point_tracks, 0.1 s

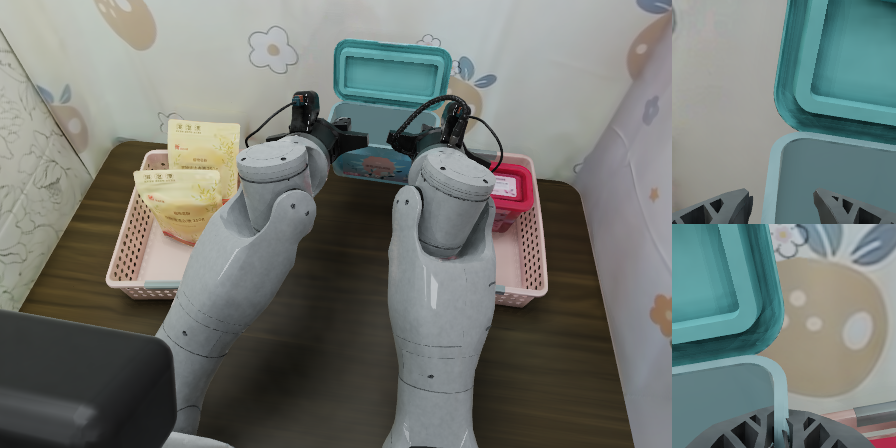R 157 -143 698, 15 -50 85, 95 31 1, 3. L -7 -164 703, 23 -51 83, 97 3 -25, 27. Camera 703, -2 -56 -83
0: (437.2, 163.6, 0.596)
1: (427.1, 132.5, 0.698)
2: (440.9, 137.0, 0.698)
10: (310.8, 149.7, 0.603)
11: (345.6, 122.0, 0.697)
12: (317.5, 122.8, 0.708)

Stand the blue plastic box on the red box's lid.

0: (437.7, 162.4, 0.594)
1: (428.9, 131.3, 0.696)
2: (440.8, 135.0, 0.696)
10: (310.5, 150.0, 0.603)
11: (346.0, 121.9, 0.696)
12: (316.0, 122.6, 0.709)
